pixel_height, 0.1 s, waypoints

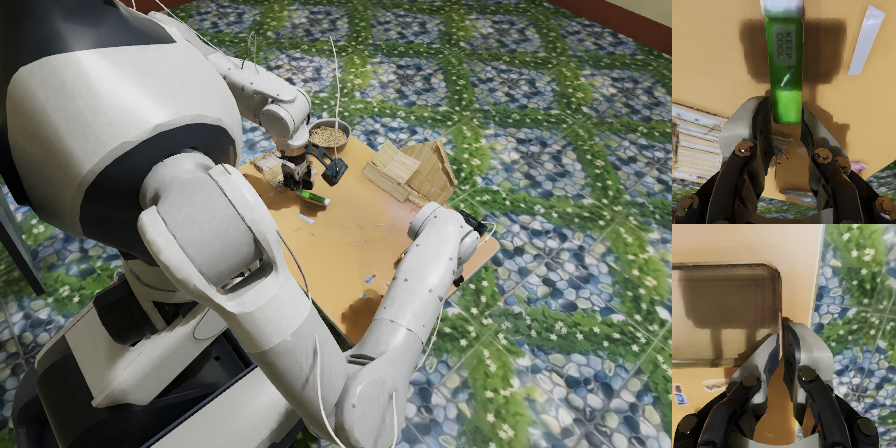R 235 817 501, 23 94 25, 71 1 -70, 2. L -88 826 764, 7 100 -3, -42 0 -91, 20. Camera 859, 0 78 62, 100 0 0

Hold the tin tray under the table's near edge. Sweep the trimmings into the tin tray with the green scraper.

R428291042500499499498 L293195033500473500480
